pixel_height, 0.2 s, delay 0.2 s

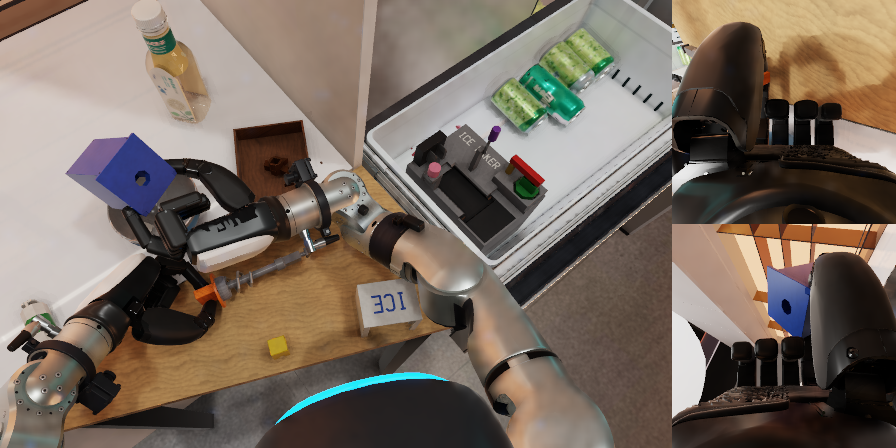R -214 479 254, -89 20 41, -42 -2 -91, 53, tips -66 65 189, -70 136 195, -56 85 122, -74 95 117, -93 101 109. L -166 591 160, 78 58 25, 38 -13 -91, 12, tips -24 -81 192, -25 -114 197, -29 -83 134, -49 -88 131, -70 -93 128. Camera 630, 0 91 41, 100 0 0

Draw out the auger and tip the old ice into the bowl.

R153191153488499501485t500500500i500500500m500500500 L209298039500500500488t500500500i500500500
